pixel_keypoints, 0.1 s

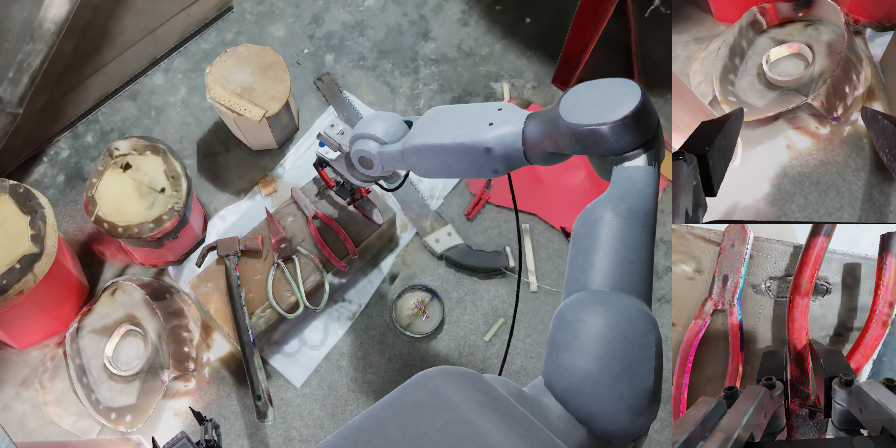R 14 -62 1397, -18 21 96, 57 -77 27, 15. L -271 334 1212, -51 -38 77, 77 -61 21, 74. Camera 1452, 0 -33 -95

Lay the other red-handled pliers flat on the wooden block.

R515430510500462511507450507 L365862500362770500315828500
